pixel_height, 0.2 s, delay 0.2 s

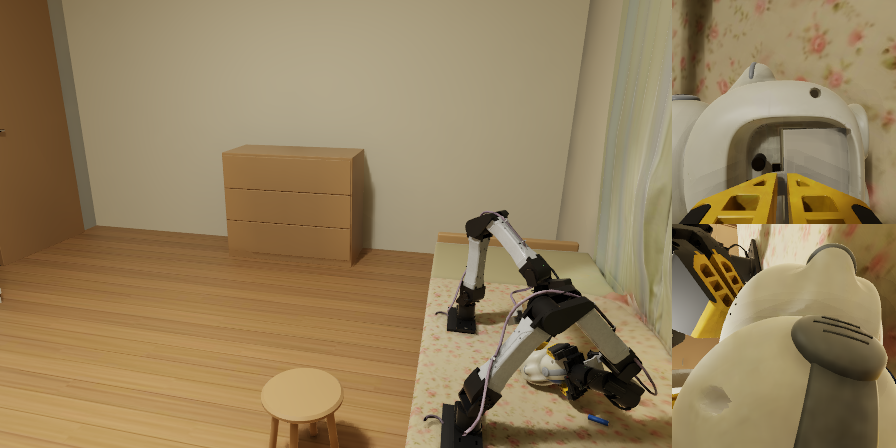R 636 812 1206, -28 35 89, 33 91 -26, 88. L 614 799 1297, -26 76 -59, -20 56 80, 4. Camera 900, 0 30 95, 100 0 0

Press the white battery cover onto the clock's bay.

R556369086499500501493 L537345106501500500512
